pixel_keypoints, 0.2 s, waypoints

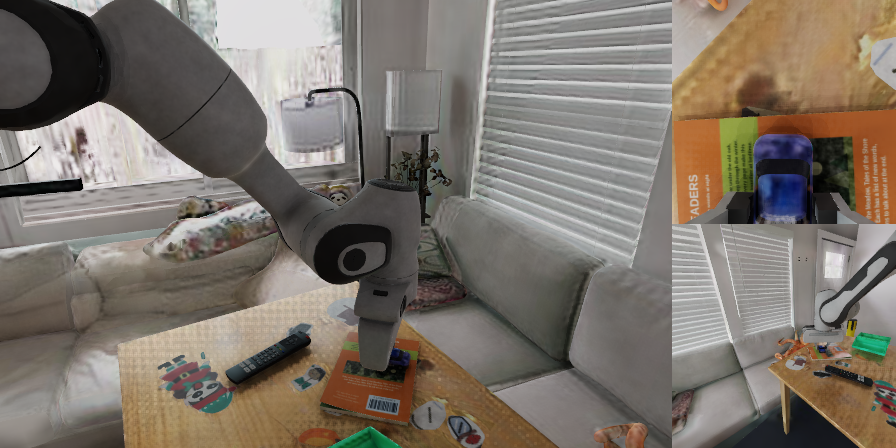R 83 209 700, 2 93 36, -31 35 -88, 31. Camera 474, -2 -93 -36

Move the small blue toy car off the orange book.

R569581439565669443566697443
